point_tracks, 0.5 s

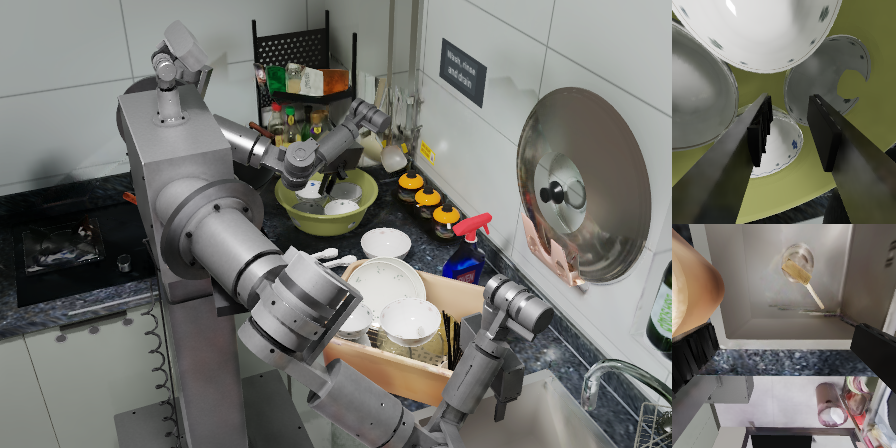R 312 361 1528, 5 81 59, 37 53 -76, 96. L -34 -107 2351, -33 82 46, -68 13 -72, 26. Camera 1352, 0 -83 -56
0: (490.3, 357.2, 1.458)
1: (471.9, 378.2, 1.572)
2: (501.0, 418.0, 1.484)
10: (337.8, 158.2, 2.296)
11: (320.3, 191.2, 2.335)
12: (330.2, 189.8, 2.368)

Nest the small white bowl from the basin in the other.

10: (336.6, 161.3, 2.303)
11: (319.1, 194.1, 2.341)
12: (329.0, 192.7, 2.375)
